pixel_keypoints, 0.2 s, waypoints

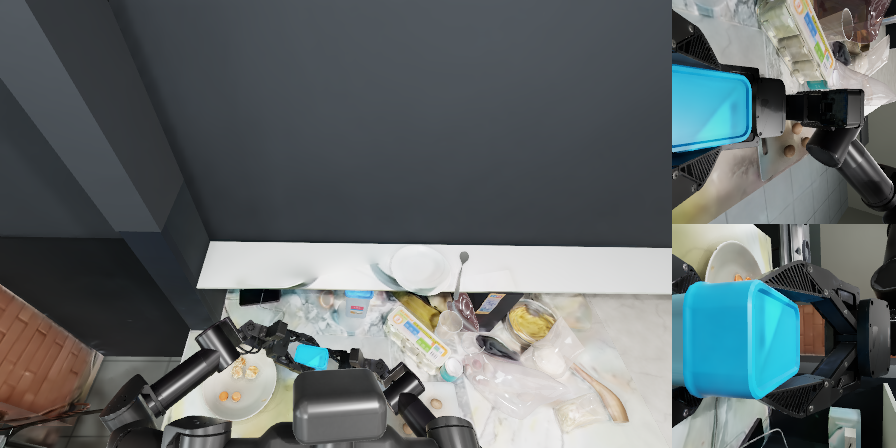R -92 482 1161, -96 2 27, 16 -75 64, 59. L -69 441 1106, 83 45 32, -16 75 -64, 69. Camera 1303, 3 -65 -76

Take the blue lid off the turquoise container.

R507713500472717511475700489 L446675477477706489480684466
